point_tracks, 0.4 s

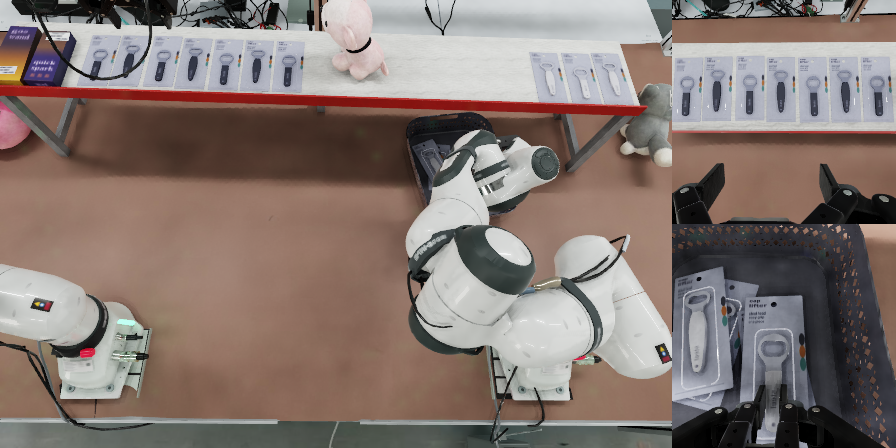R 397 -126 1203, -9 -2 100, 98 -15 9, 17. L -344 -358 752, -1 16 99, 100 3 1, 88. Camera 1075, 2 -40 -92
0: (492.9, 176.3, 1.083)
1: (467.4, 181.4, 1.201)
2: (479.7, 179.5, 1.205)
10: (110.9, -24.6, 0.633)
11: (175.6, 26.2, 0.752)
12: (115.2, 24.3, 0.751)

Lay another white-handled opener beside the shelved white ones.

0: (501.2, 171.5, 1.018)
1: (479.1, 178.4, 1.138)
2: (486.3, 177.7, 1.138)
10: (110.9, -24.7, 0.633)
11: (175.7, 26.2, 0.752)
12: (115.2, 24.3, 0.751)
